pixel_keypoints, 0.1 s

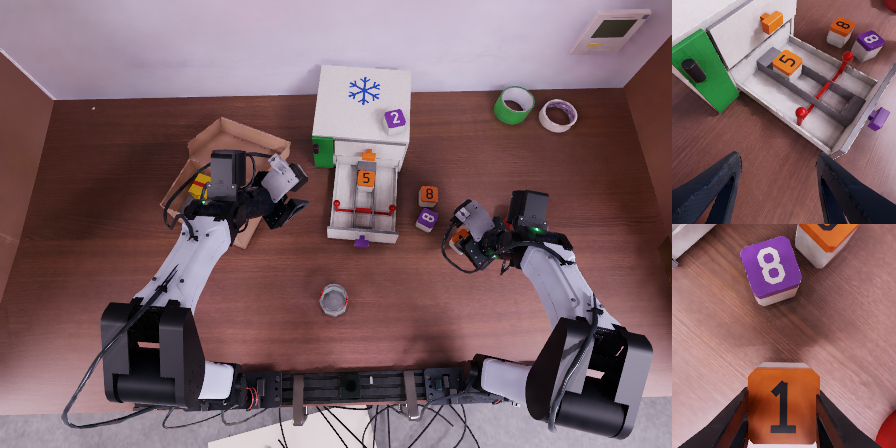R 291 38 870, -26 -2 96, 76 -62 20, 40. L -81 -61 820, 65 -18 74, 55 78 -30, 48. Camera 894, 0 -36 -93

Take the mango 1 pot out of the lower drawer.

R661536524618539519630522517 L416469500469474501455441499
